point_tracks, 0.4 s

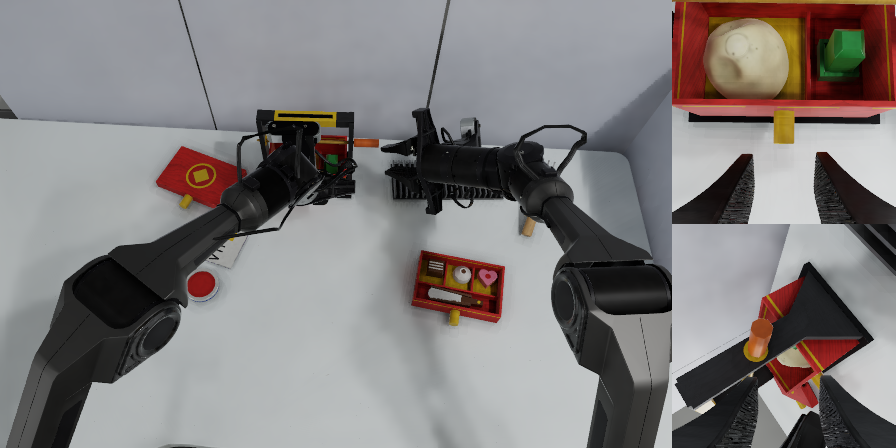R 90 -104 880, -70 -15 70, 19 90 38, 33. L -52 -57 897, 2 2 100, 100 2 -2, 32. Camera 827, 0 -50 -87
0: (455.5, 164.9, 0.797)
1: (389.4, 143.6, 0.870)
2: (394.4, 174.9, 0.890)
10: (298.1, 182.3, 0.777)
11: (320.3, 189.6, 0.896)
12: (288.9, 188.9, 0.897)

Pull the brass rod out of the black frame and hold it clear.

0: (447.9, 157.8, 0.800)
1: (387.7, 133.8, 0.880)
2: (388.7, 166.4, 0.896)
10: (298.1, 182.3, 0.777)
11: (320.4, 189.6, 0.896)
12: (288.7, 189.0, 0.897)
